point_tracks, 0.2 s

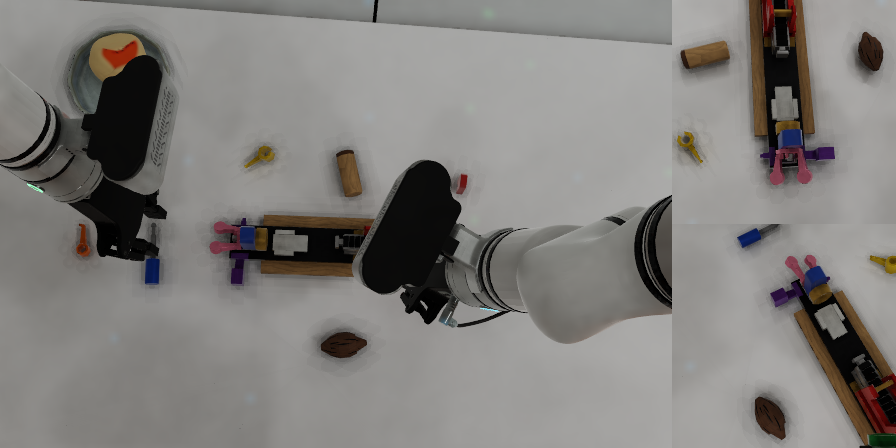R 76 45 813, -25 6 97, 46 -87 17, 21. L -179 5 836, 21 32 92, -15 94 -30, 30. Camera 910, 0 -21 -98
0: (469.5, 271.3, 0.697)
1: (408.4, 291.5, 0.809)
2: (428.0, 252.9, 0.816)
10: (89.4, 182.9, 0.725)
11: (143.1, 254.0, 0.828)
12: (154.2, 204.2, 0.843)

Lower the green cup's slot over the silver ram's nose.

0: (434.1, 247.0, 0.702)
1: (384.0, 272.1, 0.815)
2: (393.7, 241.5, 0.821)
10: (89.7, 182.9, 0.725)
11: (143.1, 254.6, 0.828)
12: (154.4, 203.7, 0.843)
